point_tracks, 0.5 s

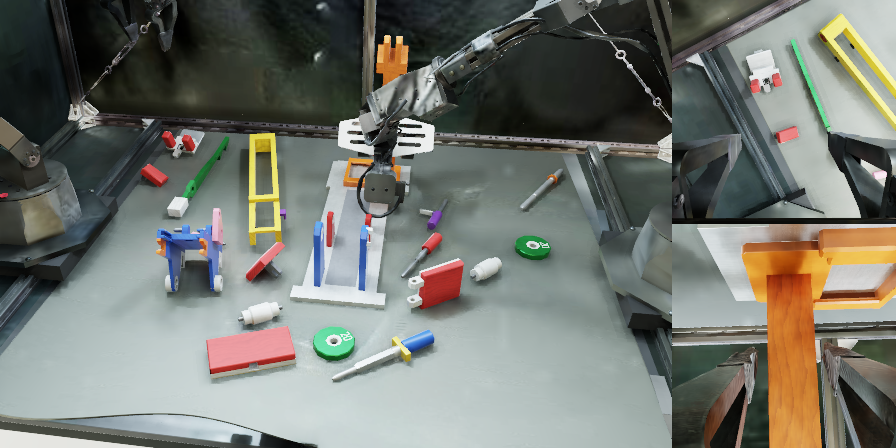R 90 -127 1119, 10 18 98, -99 -7 12, 35. L -302 -300 1048, 14 68 72, 83 32 -46, 67. Camera 587, 0 -83 -56
0: (385.8, 127.8, 1.002)
1: (403.8, 151.6, 1.116)
2: (371.8, 149.7, 1.122)
10: (122.1, -32.7, 0.962)
11: (168.6, 44.1, 1.028)
12: (131.5, 34.0, 1.068)

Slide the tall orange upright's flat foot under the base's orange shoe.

0: (380.6, 91.9, 0.914)
1: (384.0, 122.7, 1.032)
2: (365.2, 121.0, 1.032)
10: (122.0, -32.5, 0.962)
11: (168.5, 44.3, 1.028)
12: (131.4, 34.2, 1.068)
